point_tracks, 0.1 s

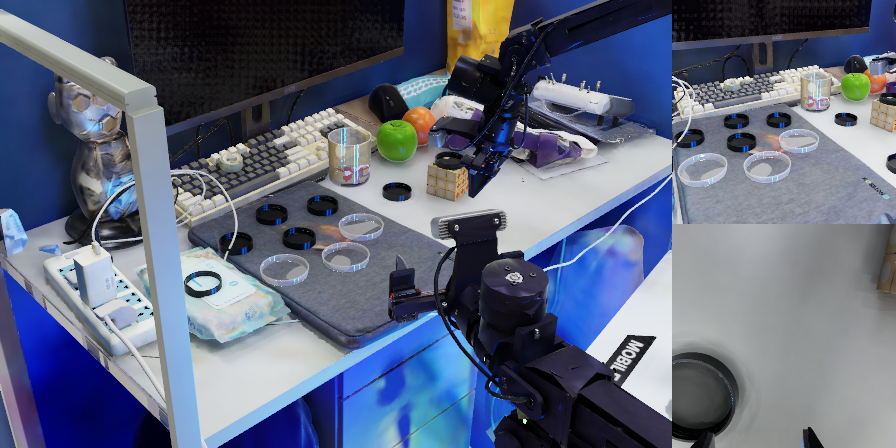R 235 -62 1384, -18 80 58, 44 -46 77, 33. L 117 39 971, -30 -49 82, 95 -14 27, 88. Camera 725, 0 -86 -51
0: (498.9, 124.0, 1.315)
1: (472.9, 193.7, 1.364)
2: (482.8, 180.0, 1.405)
10: (482.9, 317.7, 0.873)
11: (478.9, 250.4, 0.985)
12: (393.3, 264.8, 0.956)

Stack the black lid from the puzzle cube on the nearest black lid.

0: (500.6, 108.6, 1.329)
1: (468.6, 178.7, 1.374)
2: (484.4, 161.0, 1.429)
